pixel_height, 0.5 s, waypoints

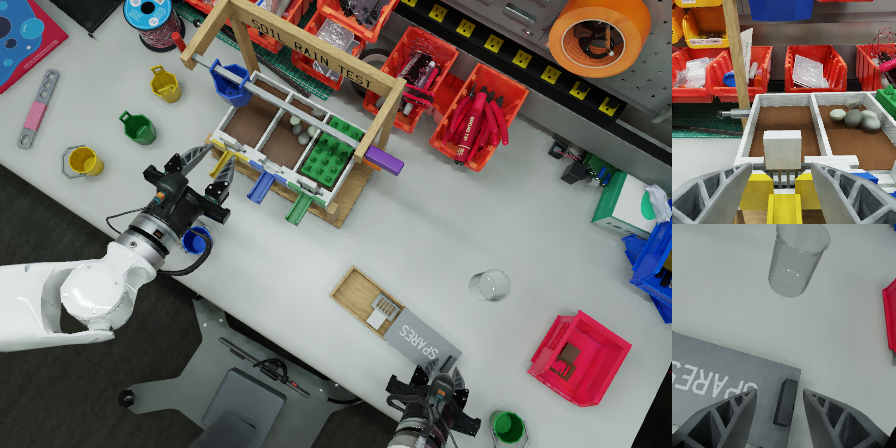R 185 843 -104, 41 76 50, 89 -19 -42, 29. L -192 768 251, 47 33 82, 86 3 -51, 37. Camera 921, 0 98 18, 100 0 0

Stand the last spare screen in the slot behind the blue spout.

R428363075473448470505 L209167171501500499501
